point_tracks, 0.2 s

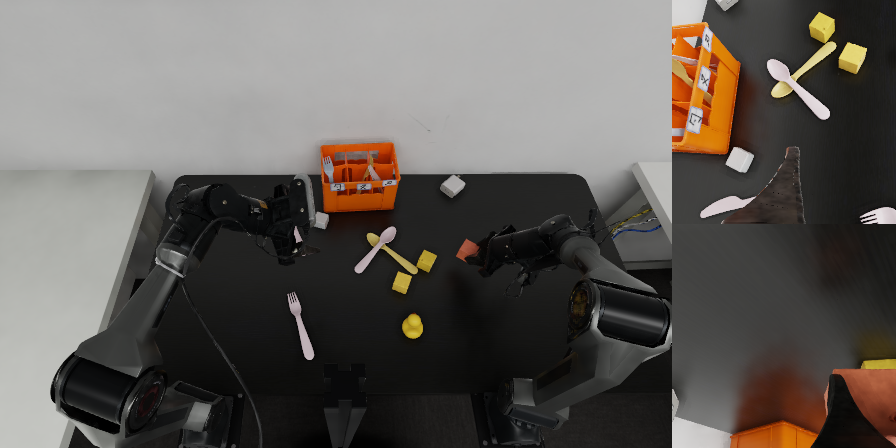R 327 73 910, -42 22 88, -58 68 -44, 30. L -48 14 729, 60 20 78, 10 94 -32, 69. Camera 880, 0 -54 -84
0: (517.0, 246.8, 0.804)
1: (479.1, 247.6, 0.921)
2: (470.0, 262.8, 0.899)
10: (263.4, 217.7, 0.635)
11: (312.6, 253.9, 0.714)
12: (308.7, 209.3, 0.743)

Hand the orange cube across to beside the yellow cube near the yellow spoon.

0: (518.0, 248.7, 0.814)
1: (477.4, 253.8, 0.924)
2: (473.9, 259.9, 0.915)
10: (263.3, 217.9, 0.636)
11: (312.5, 254.3, 0.714)
12: (308.6, 209.2, 0.743)
